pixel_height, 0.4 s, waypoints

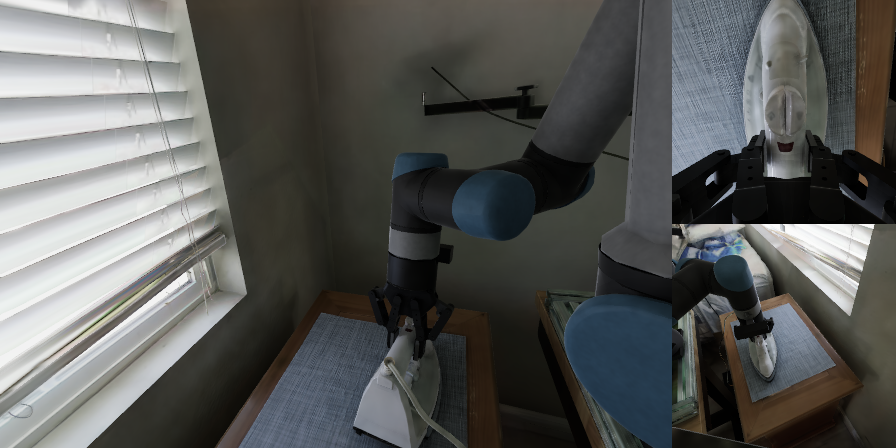R 85 386 417, -10 98 -17, 87 0 -50, 30. Camera 500, -3 37 93, 100 8 0

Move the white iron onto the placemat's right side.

R406339125500499500470
